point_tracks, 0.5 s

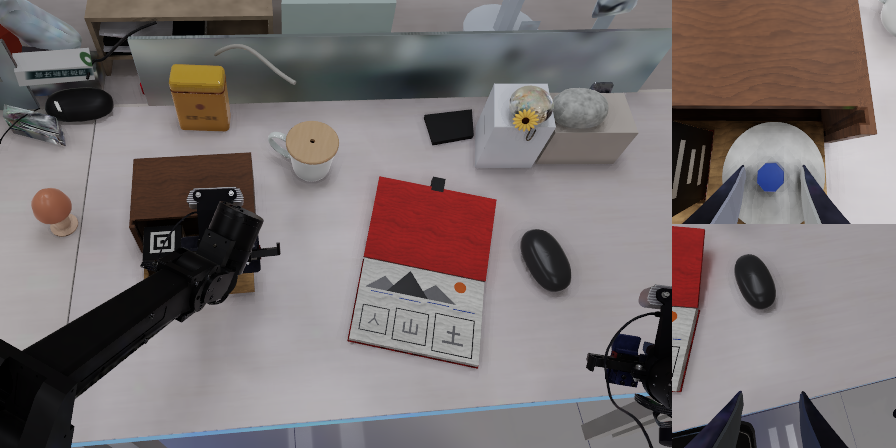R 382 158 742, 4 -17 98, 99 16 -2, 39. L -177 36 901, -14 -16 98, 99 -8 13, 40. Camera 865, 7 -50 -86
0: (683.6, 388.5, 0.624)
1: (609.5, 343.0, 0.743)
2: (655.2, 350.4, 0.742)
10: (218.7, 265.0, 0.784)
11: (242.5, 245.7, 0.905)
12: (204.0, 248.8, 0.897)

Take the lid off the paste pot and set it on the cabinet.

0: (683.4, 388.4, 0.624)
1: (609.1, 342.9, 0.743)
2: (655.5, 350.4, 0.742)
10: (218.5, 263.6, 0.788)
11: (230.1, 245.3, 0.907)
12: (217.2, 246.2, 0.904)
